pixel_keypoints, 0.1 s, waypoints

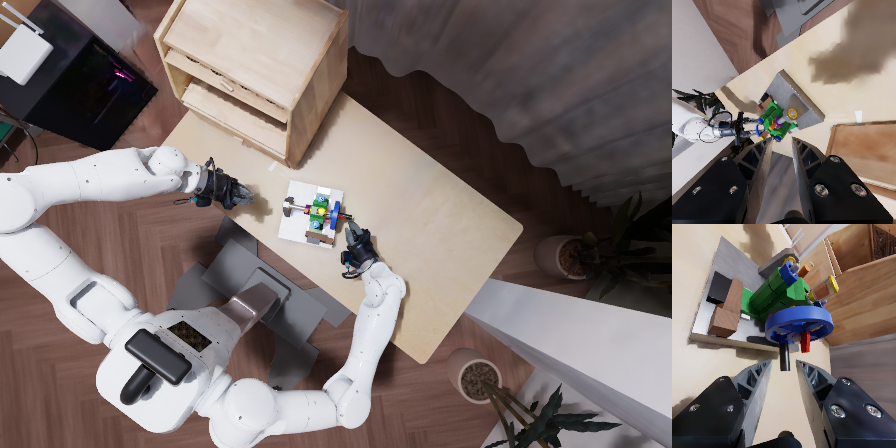R 47 11 1195, -40 -68 61, 20 -71 -67, 30. L -250 -84 1071, 66 20 73, -38 -75 55, 21. Camera 1280, 0 -5 -100

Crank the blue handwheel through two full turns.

R535540497515513501519492498 L379440500414449502417467498
